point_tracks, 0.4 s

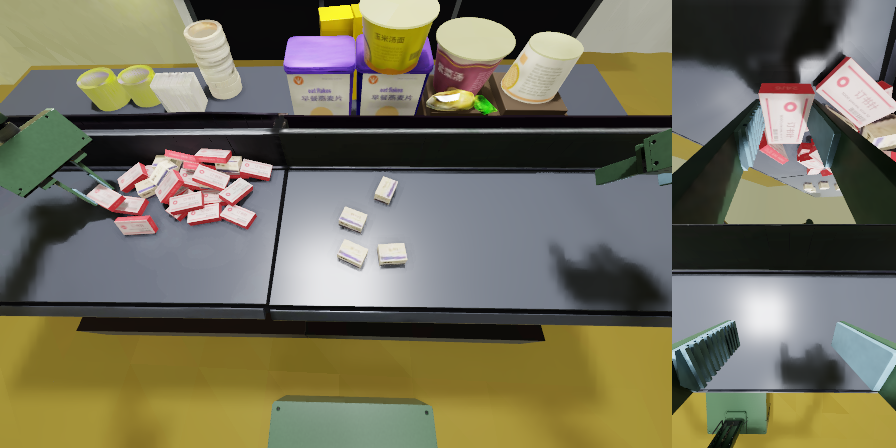R 451 -73 400, 2 11 99, 100 1 -2, 86. L -515 -68 577, 31 56 77, 44 -80 41, 38. Base. Head 14 41. Camera 520, -2 -46 -89
0: (763.4, 142.7, 0.280)
1: (601.4, 175.2, 0.401)
2: (674.1, 175.9, 0.398)
10: (31.5, 149.5, 0.485)
11: (108.0, 182.7, 0.588)
12: (86.4, 202.9, 0.565)
base: (0.000, 0.000, 0.000)
head: (0.245, 0.713)

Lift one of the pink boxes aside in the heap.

0: (763.4, 142.7, 0.280)
1: (601.4, 175.1, 0.401)
2: (674.1, 175.9, 0.398)
10: (36.2, 152.0, 0.491)
11: (110.0, 185.4, 0.594)
12: (91.0, 203.4, 0.572)
head: (0.243, 0.712)
